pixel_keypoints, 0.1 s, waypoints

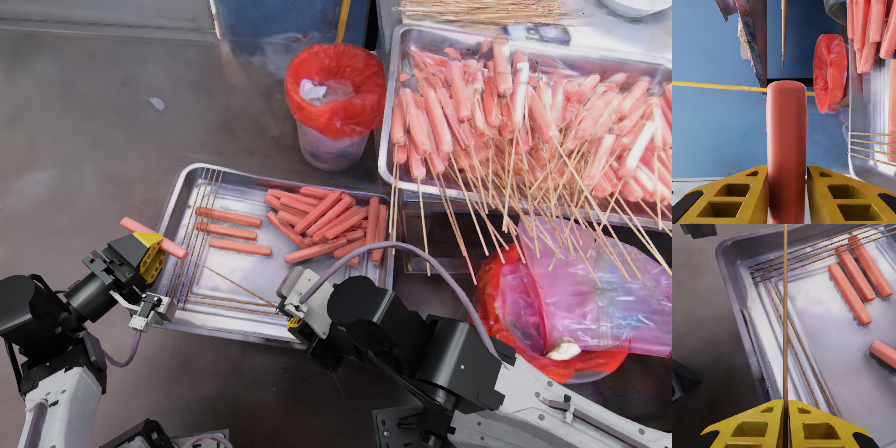R -54 132 587, -71 -4 70, 47 -76 44, 1. L -273 32 634, 62 -64 45, -8 51 85, 17. Camera 995, 6 -48 -87

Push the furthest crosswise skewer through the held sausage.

R526668502460647503465631500 L254618497326540493320525499
